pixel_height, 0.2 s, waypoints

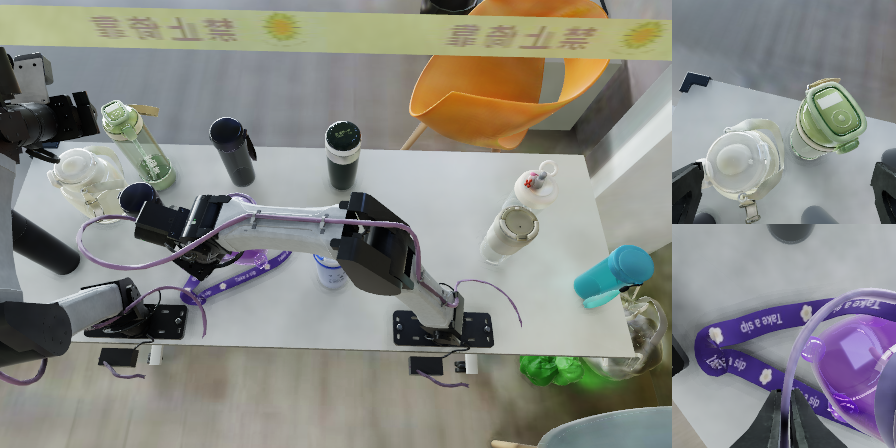R -252 785 296, -28 94 21, 55 -3 84, 4. L -469 598 478, -15 72 68, 98 0 22, 89. Camera 926, 0 91 42, 100 0 0

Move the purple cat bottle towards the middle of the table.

R203254146499500502496 L064117328500500500501
